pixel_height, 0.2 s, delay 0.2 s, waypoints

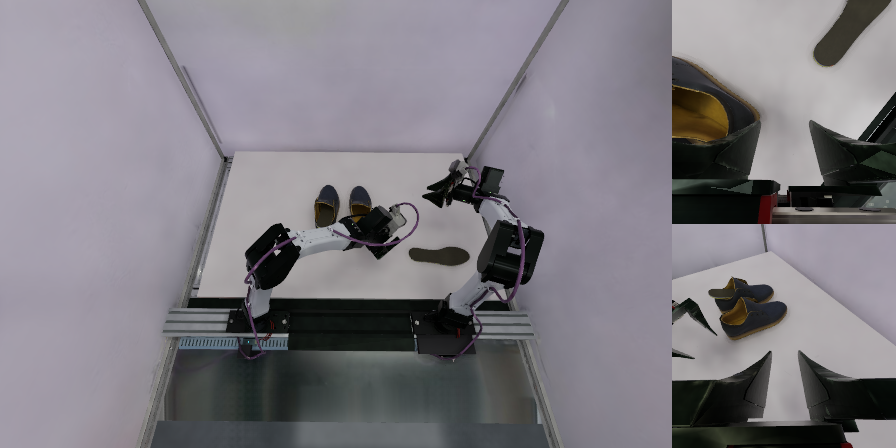R 331 764 575, -85 20 50, 51 2 86, 40. L 155 862 417, 56 75 35, 52 1 -86, 76. Camera 946, 0 87 50, 100 0 0

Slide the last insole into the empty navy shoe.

R428191182500498499500 L399245084502532491501
